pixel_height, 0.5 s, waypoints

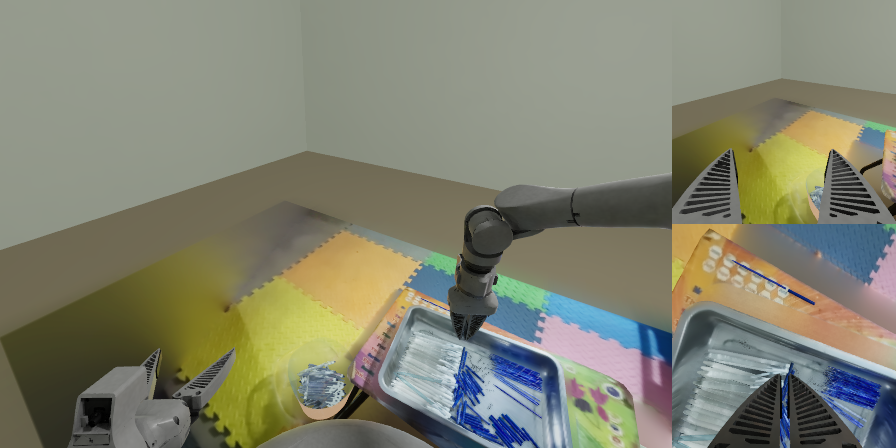R 338 603 473, 12 99 4, 98 -11 -17, 8. L -247 445 300, -3 35 93, 100 1 3, 119. Base. Camera 677, 0 50 87, 100 -1 0

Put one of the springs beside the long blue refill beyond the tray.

R484373063501561510501 L195356232500500500499 B500500500
